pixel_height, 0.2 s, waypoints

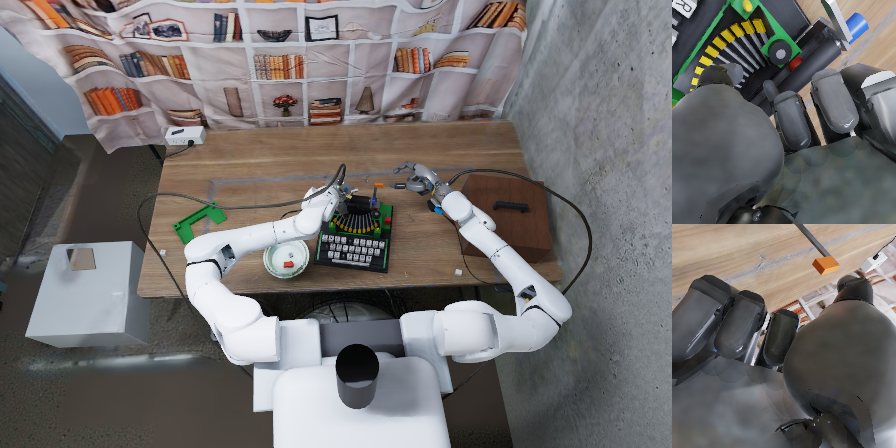R 185 1141 779, -81 58 11, -30 -24 -92, 55, tips -53 -133 235, -53 -201 236, -14 -138 140, 5 -143 133, 20 -150 124. L 12 1182 687, -12 99 -12, 1 12 99, 26, tips -65 150 220, -64 184 220, -32 150 130, -9 154 129, 2 168 111. Camera 1332, -1 88 47, 100 1 0

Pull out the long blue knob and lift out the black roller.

R392182192499495490494t501497500i501504500 L336205156504503489512t498496501i498505501l500500500
